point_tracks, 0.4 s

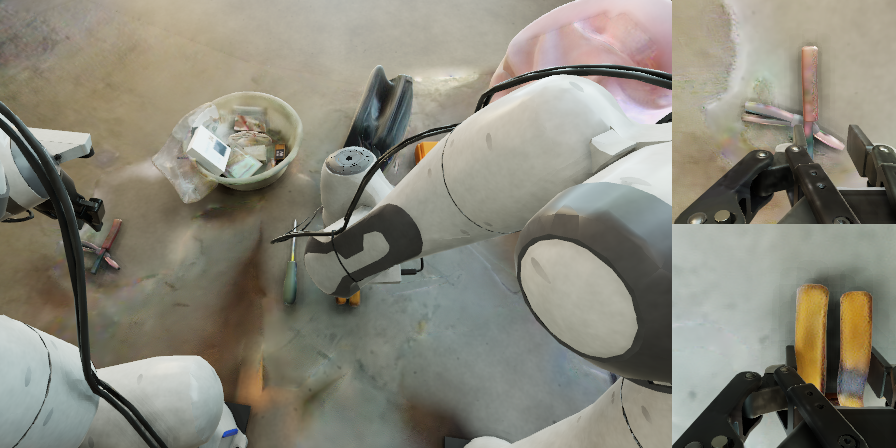R 23 116 886, 1 61 80, -100 3 -1, 52. L -496 0 864, 2 47 88, 99 11 -8, 36. Camera 853, -1 -48 -88
0: (347.8, 247.7, 0.790)
1: (364.6, 280.0, 0.886)
2: (329.7, 281.2, 0.885)
10: (52.6, 191.9, 0.758)
11: (101.6, 225.5, 0.861)
12: (75.1, 222.5, 0.866)

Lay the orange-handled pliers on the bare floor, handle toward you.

0: (347.7, 247.5, 0.790)
1: (354.9, 280.1, 0.886)
2: (339.3, 280.7, 0.886)
10: (53.4, 191.4, 0.764)
11: (101.8, 225.4, 0.867)
12: (75.1, 222.8, 0.871)
